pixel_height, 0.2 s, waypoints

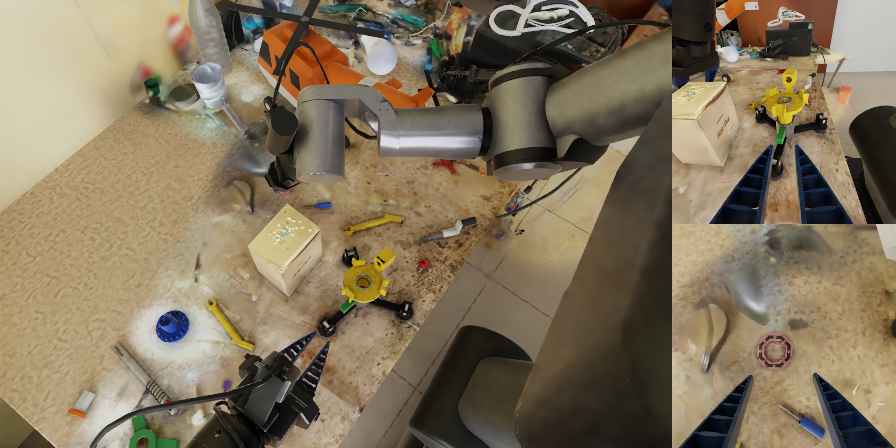R -81 681 473, -24 90 37, 84 0 54, 59. L -28 621 138, 56 26 79, 82 0 -57, 21. Camera 733, 0 88 48, 100 0 0

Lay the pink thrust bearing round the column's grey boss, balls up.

R287180038500503500501 L315345112500499500499
